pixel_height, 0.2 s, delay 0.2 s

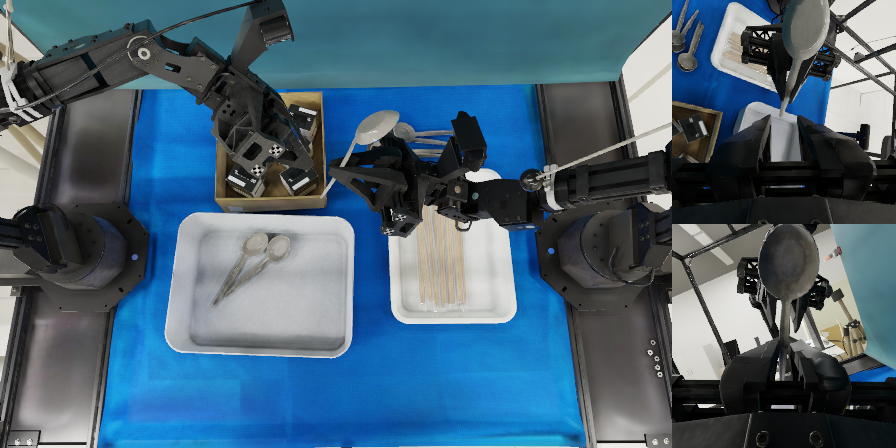R 2 524 216, -91 -40 11, -6 38 92, 6. L -45 499 226, 69 68 -24, 22 -52 -82, 27. Camera 832, -1 96 26, 100 1 0

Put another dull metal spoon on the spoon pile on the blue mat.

R376139245528527428494 L271215223497483547501
